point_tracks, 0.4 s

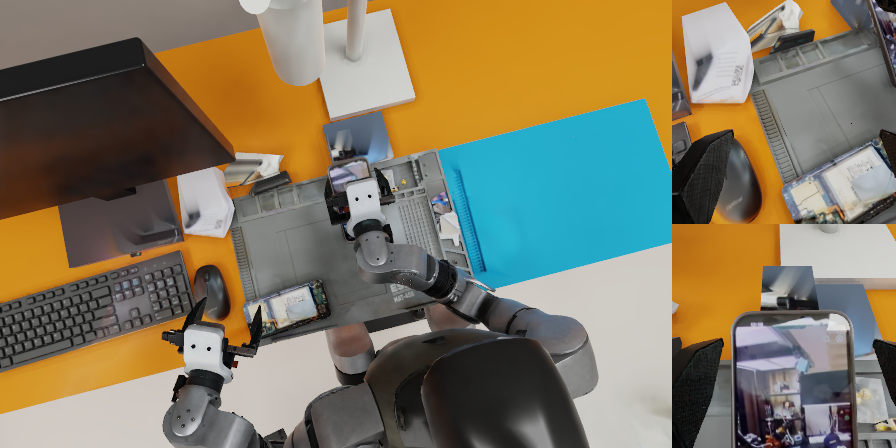R 29 -82 719, -19 -82 54, 98 -22 1, 82. L -163 129 623, 12 -73 67, 99 15 -2, 82. Camera 801, 0 -11 -99
0: (367.7, 234.1, 0.655)
1: (324.5, 184.7, 0.719)
2: (379.7, 172.2, 0.720)
10: (205.1, 383.4, 0.542)
11: (263.7, 311.5, 0.622)
12: (199.4, 301.7, 0.624)

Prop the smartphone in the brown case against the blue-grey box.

0: (367.9, 232.0, 0.643)
1: (323.7, 182.7, 0.708)
2: (379.7, 169.9, 0.709)
10: (205.1, 383.4, 0.542)
11: (263.7, 311.6, 0.622)
12: (199.4, 301.7, 0.624)
